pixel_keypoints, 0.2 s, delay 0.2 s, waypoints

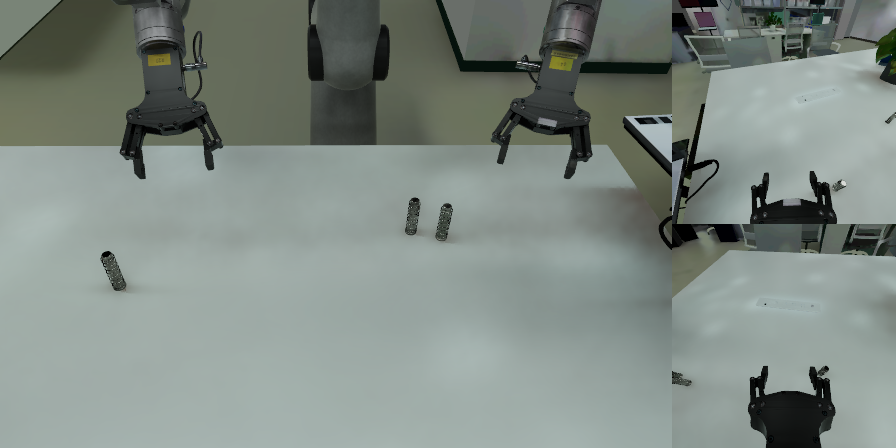R -185 -72 592, 17 97 -20, -98 14 -12, 69. L 235 -77 607, -30 94 -16, -94 -25 24, 69. Camera 508, 1 -73 -68

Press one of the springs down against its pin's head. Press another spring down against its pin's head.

R321273506370407506290421505 L725286512647396548717435521
